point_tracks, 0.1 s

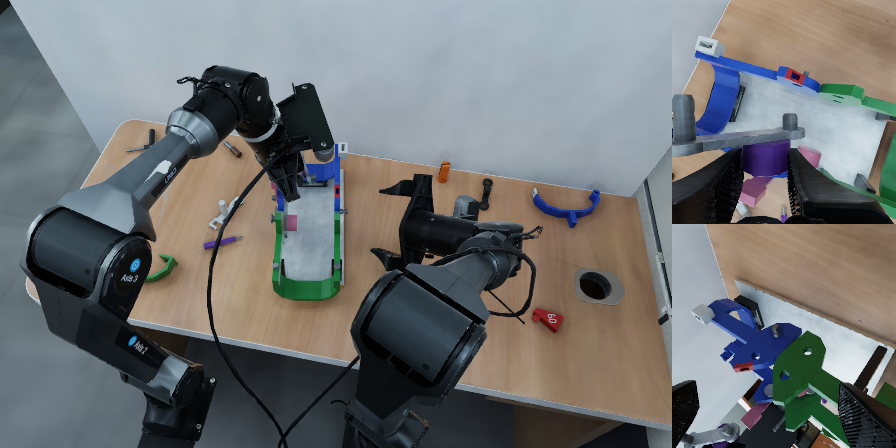R 78 -3 815, -55 -15 82, -15 99 8, 90. L -68 -87 813, 23 31 92, 30 88 -37, 29. Camera 807, 1 -57 -82
0: (439.3, 235.0, 0.717)
1: (390.7, 188.1, 0.811)
2: (379.6, 256.1, 0.820)
10: (266.5, 133.3, 0.702)
11: (297.4, 182.4, 0.803)
12: (289.2, 156.4, 0.822)

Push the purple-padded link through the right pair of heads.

0: (439.4, 235.0, 0.717)
1: (390.8, 188.0, 0.811)
2: (379.7, 256.3, 0.820)
10: (275.3, 151.0, 0.722)
11: (299.4, 190.6, 0.829)
12: (297.5, 179.7, 0.836)
